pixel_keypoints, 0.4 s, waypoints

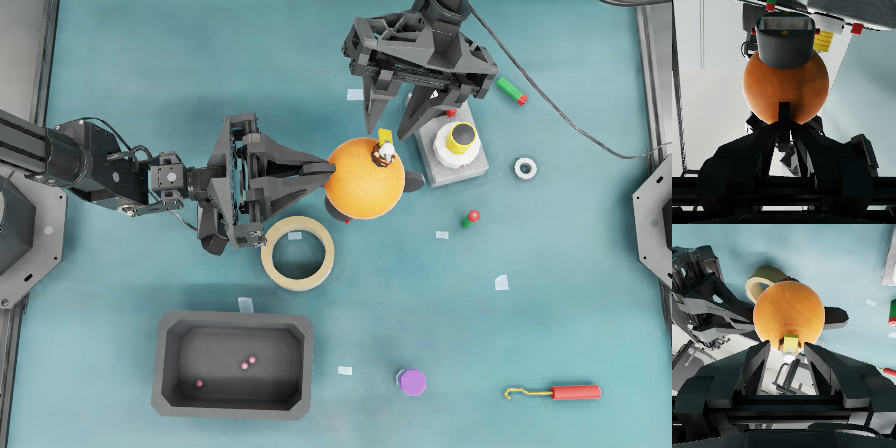R 58 -112 632, -35 63 69, 91 8 40, 33. L -24 -58 662, 100 -8 5, -10 -91 41, 10. Camera 781, 2 -20 -98

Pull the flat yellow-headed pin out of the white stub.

R600214519530350520569359516 L373436501479413497480436503
